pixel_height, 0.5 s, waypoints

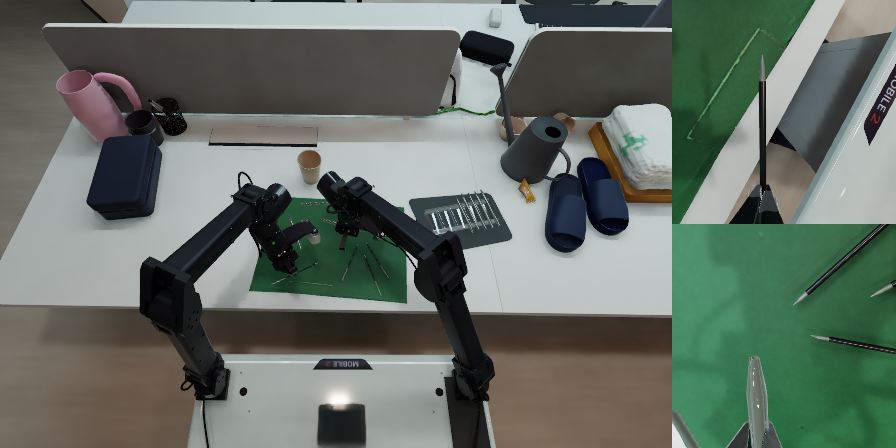R 38 894 502, 5 97 24, -28 25 -93, 9. L -108 835 343, 33 90 -29, 45 -42 -79, 2. Camera 958, 0 87 49, 100 0 0

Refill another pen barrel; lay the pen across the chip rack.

R366234094519473499491 L297271123500500500498
